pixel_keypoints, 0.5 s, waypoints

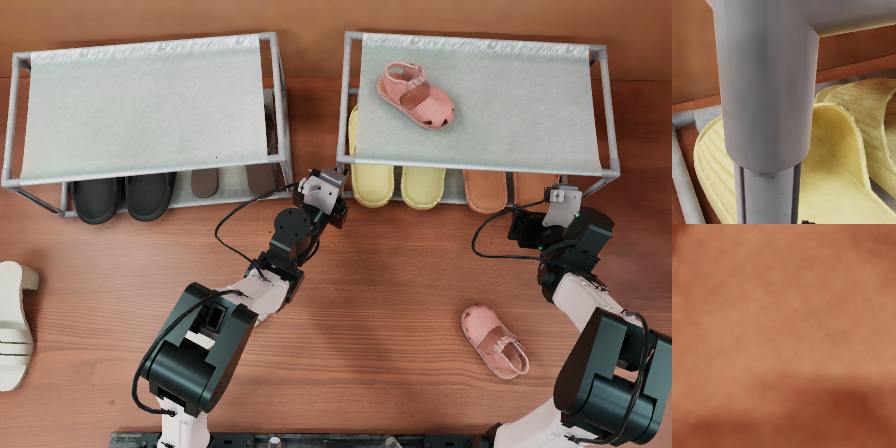R 403 -25 985, 5 -54 84, 100 9 0, 82. L 8 -95 906, 47 -80 37, 88 46 -13, 12. Camera 969, 0 -28 -96

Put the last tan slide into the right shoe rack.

R714523513677464506718469505 L473501500509427501500420499
